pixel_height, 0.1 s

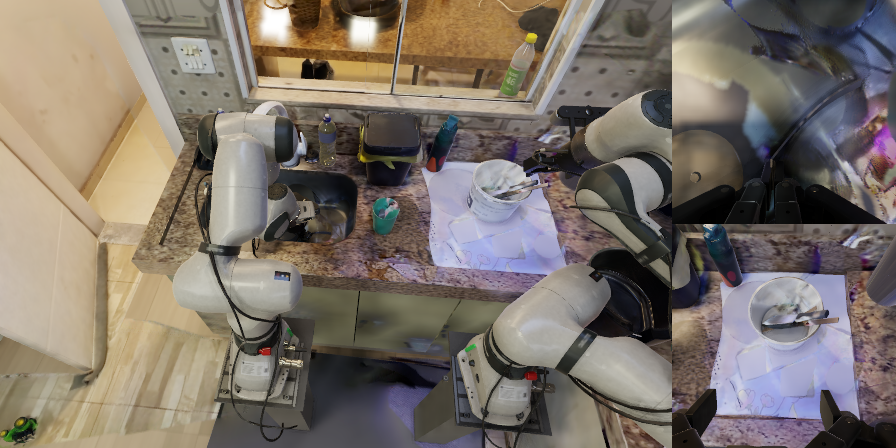R 498 677 617, 4 89 45, 100 0 -9, 89. L -144 1224 799, 13 98 17, 81 -1 -58, 7. Camera 1241, -1 82 57, 100 1 0

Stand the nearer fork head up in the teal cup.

R547174565500500500501 L301237015500500501493
